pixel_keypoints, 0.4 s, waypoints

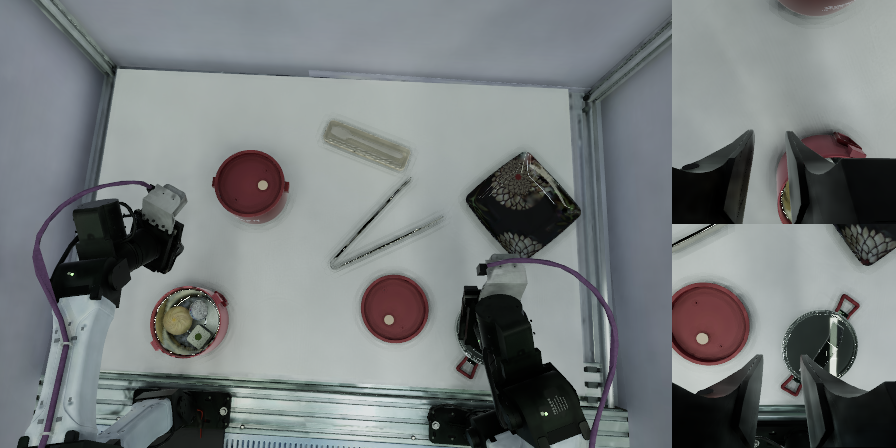R 244 146 781, 5 -44 90, 100 -1 -6, 33. L -313 37 875, 29 -29 91, 87 47 -13, 27. Camera 1009, 0 -21 -98

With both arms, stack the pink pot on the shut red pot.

R568731545538653527564641529 L272682481320632491293628486
